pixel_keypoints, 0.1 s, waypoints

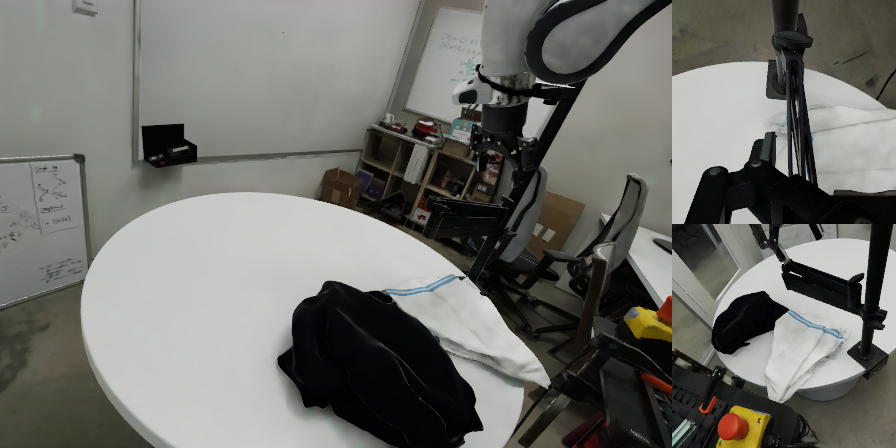R 333 -93 673, 20 79 57, 37 48 -79, 88. Camera 408, 27 -88 -40

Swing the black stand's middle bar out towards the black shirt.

R659379568636440558673470566
